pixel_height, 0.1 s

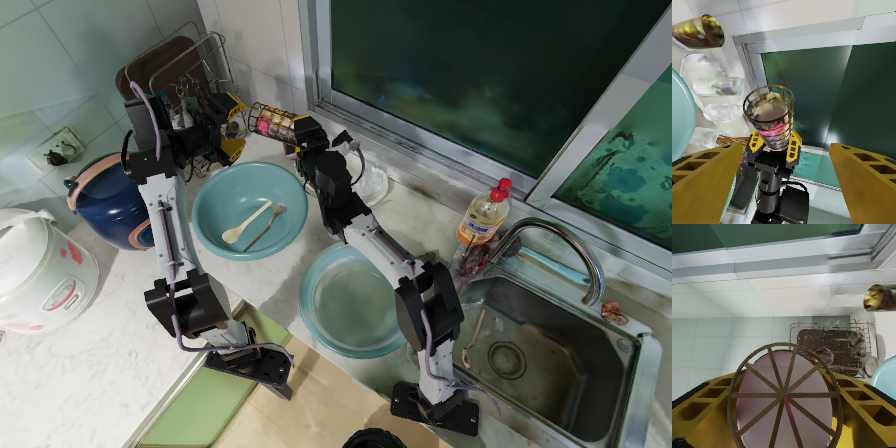R -85 614 604, -39 -11 91, -7 99 9, 61. L -207 566 573, 70 24 67, 20 -97 14, 86. Camera 981, -1 86 51, 100 1 0

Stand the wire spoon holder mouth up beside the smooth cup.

R300127380502500504459 L239125412499500500501
